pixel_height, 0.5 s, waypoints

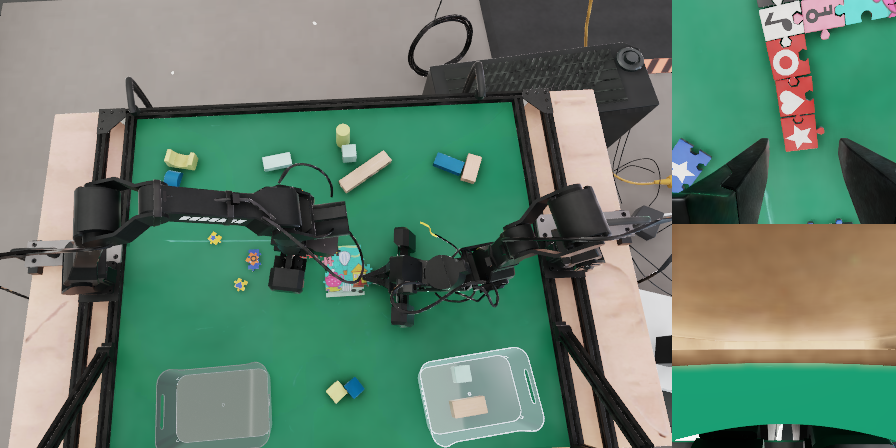R 52 961 182, -90 43 6, -7 0 -100, 0. L -95 942 234, -1 100 0, -11 0 -99, 37. Camera 971, -1 96 29, 100 1 0

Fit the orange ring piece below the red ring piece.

R370279004501500497500 L250257024500552500501
